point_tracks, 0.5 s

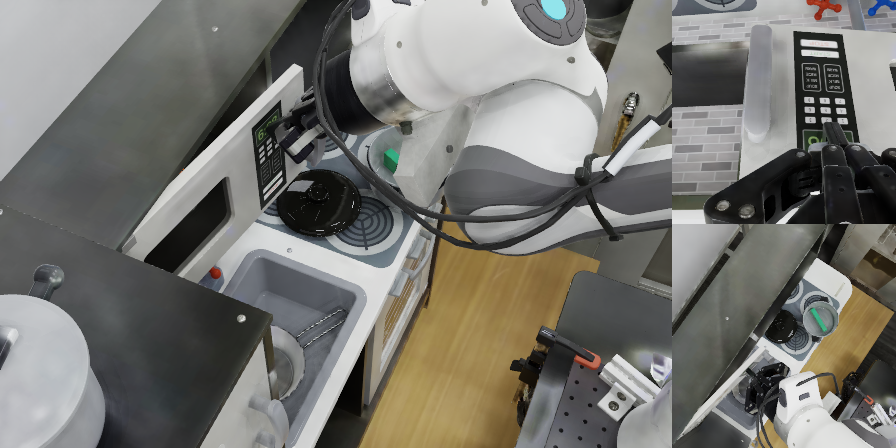R -56 -95 851, -59 18 78, -48 71 -52, 0. Camera 1034, 0 -59 -81
0: (352.4, 95.3, 0.757)
1: (285.7, 124.5, 0.856)
2: (275.5, 137.4, 0.846)

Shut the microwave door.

0: (327.7, 77.7, 0.768)
1: (262.2, 111.4, 0.865)
2: (253.1, 124.5, 0.854)
